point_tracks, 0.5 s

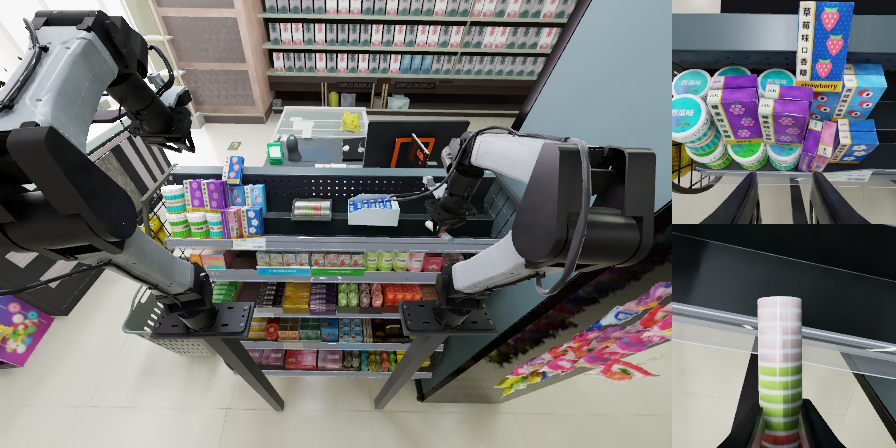R 274 15 643, 0 66 75, 98 -15 14, 17. L -346 -176 553, -3 29 96, 100 0 3, 26. Camera 559, 1 -71 -71
0: (456.5, 196.0, 0.553)
1: (432.9, 230.9, 0.640)
2: (445.9, 228.7, 0.645)
10: (146.6, 107.7, 0.439)
11: (194.7, 147.2, 0.554)
12: (174.2, 147.0, 0.553)

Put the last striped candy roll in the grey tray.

0: (398.3, 190.8, 0.517)
1: (376.8, 224.1, 0.609)
2: (381.1, 219.7, 0.620)
10: (146.6, 107.9, 0.439)
11: (194.6, 147.3, 0.554)
12: (174.4, 147.1, 0.553)
